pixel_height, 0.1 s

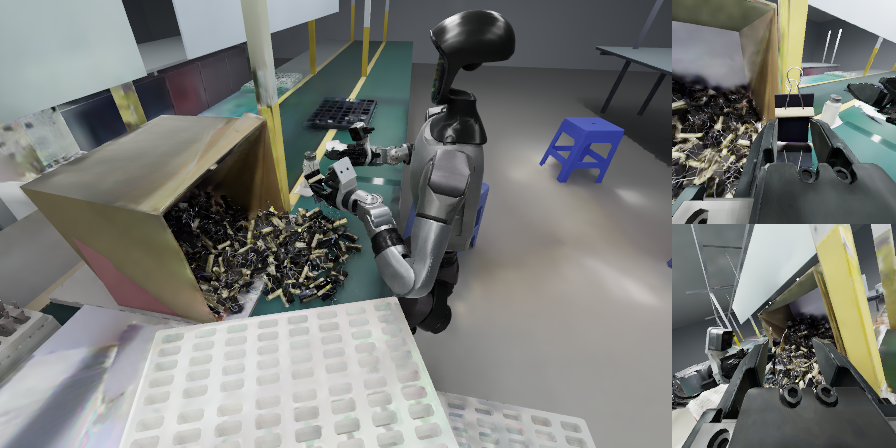R -7 362 782, -78 -29 -56, -63 37 69, 49. L -46 394 678, -68 5 73, 73 -3 68, 33. Camera 586, 0 61 79, 100 0 0

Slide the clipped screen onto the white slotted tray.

R339153217500501501501 L317188195498501496467
